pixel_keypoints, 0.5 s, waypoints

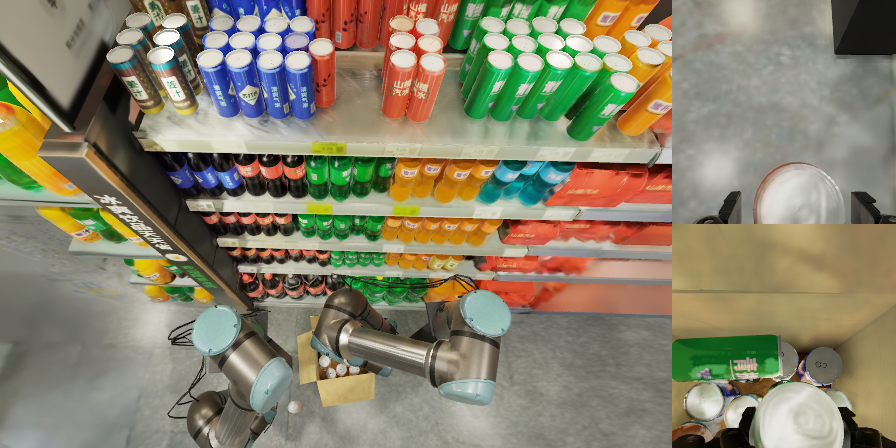R 62 583 1605, -4 21 98, 98 -16 8, 57. L -375 936 1634, -1 21 98, 100 -6 3, 78. Camera 2001, 0 -45 -89

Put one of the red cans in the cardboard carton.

R515688522504684520522679521 L419798499428784499420784499
